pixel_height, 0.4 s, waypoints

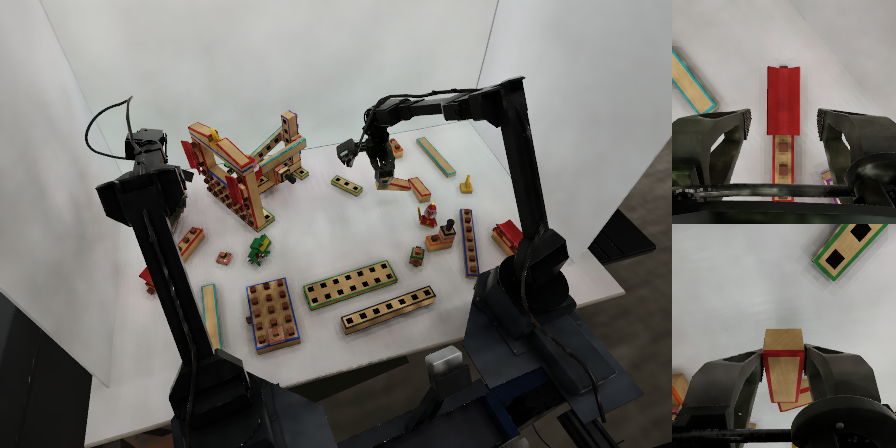R 124 740 782, 12 99 0, -7 1 100, 31. L -419 681 555, -18 89 -43, -93 -1 37, 56. Camera 828, -1 76 65, 100 1 0

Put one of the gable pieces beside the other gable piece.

R390166093510403493469 L153233146501501501501
